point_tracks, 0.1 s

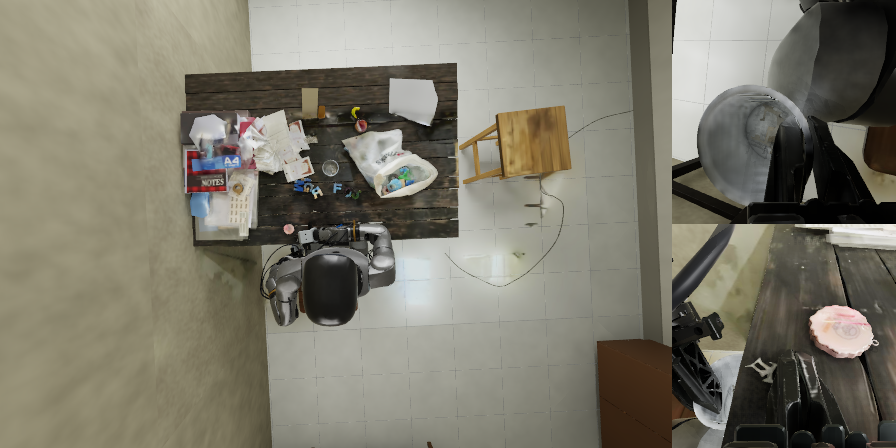R -177 56 841, -89 9 45, -10 -100 -1, 0. L -164 132 914, 44 -39 81, 19 92 34, 7. Camera 849, 0 0 -100
0: (319.3, 234.9, 0.787)
1: (296.7, 238.7, 0.841)
2: (296.2, 234.2, 0.841)
10: (286.1, 265.1, 0.816)
11: (302.8, 253.6, 0.918)
12: (301.5, 248.8, 0.909)

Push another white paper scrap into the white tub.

0: (318.1, 236.3, 0.792)
1: (296.9, 243.0, 0.848)
2: (295.8, 238.7, 0.848)
10: (286.1, 265.1, 0.816)
11: (302.6, 253.0, 0.917)
12: (301.6, 249.4, 0.910)
